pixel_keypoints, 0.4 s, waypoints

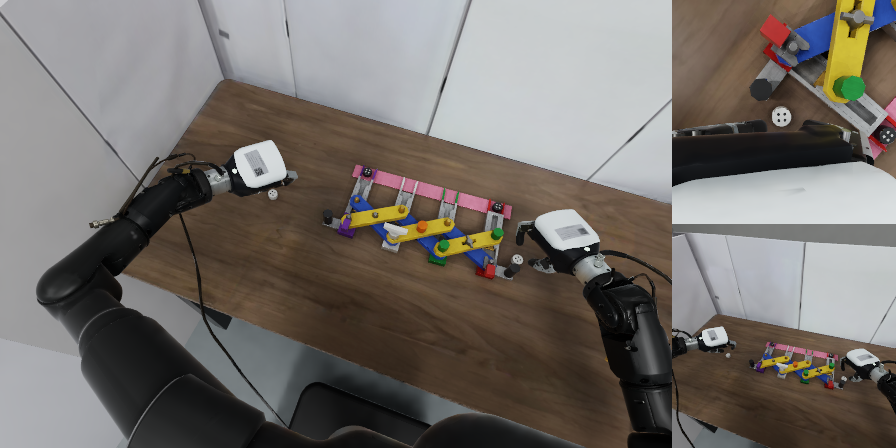R 394 58 813, -22 43 87, -34 -87 35, 33, tips -47 132 169, -43 180 167, -39 122 101, -55 121 97, -76 122 92. L -135 -86 869, 5 19 98, 96 -27 0, 33, tips 29 131 176, 28 181 175, 27 120 107, 46 120 106, 67 124 106. Camera 807, 0 -44 -90

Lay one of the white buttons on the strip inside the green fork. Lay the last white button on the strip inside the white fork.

R730507506696563503681524507t500501500 L420419523447439520421449521t500501500i500499500
